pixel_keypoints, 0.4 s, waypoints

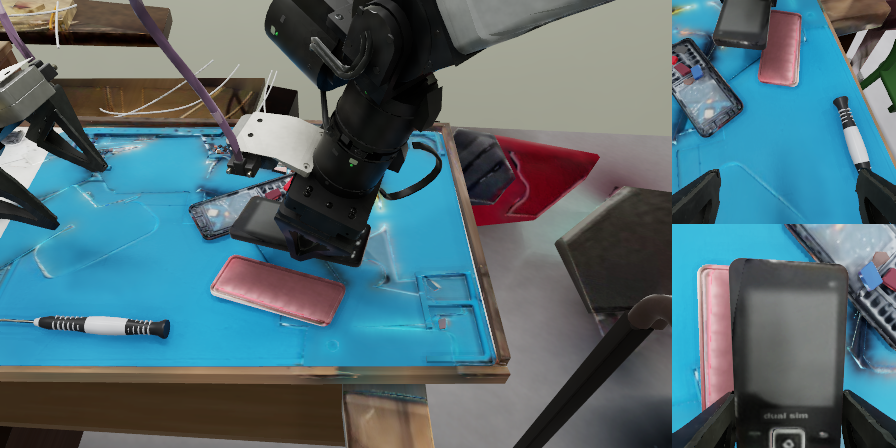R -24 3 483, -35 53 77, 29 -72 63, 53. L -239 -33 456, 73 58 35, -23 70 -68, 71. Camera 429, 2 -66 -75

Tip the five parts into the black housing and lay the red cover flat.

R500441494442593499467514491 L119313498202502495264397502
